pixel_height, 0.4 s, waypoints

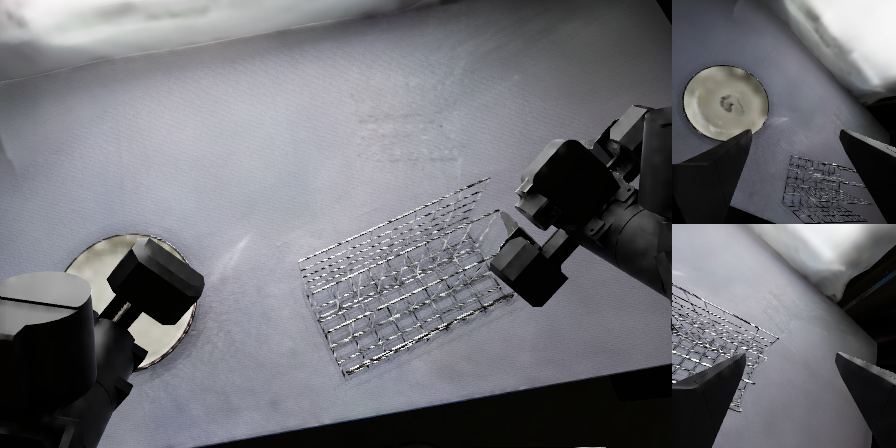R 198 520 236, -25 72 65, 65 -37 67, 82. L -186 520 125, -4 73 69, 66 -49 56, 82. Camera 757, 0 94 35, 100 0 0

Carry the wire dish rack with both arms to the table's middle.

R538194228501487491501 L159303229498490487499
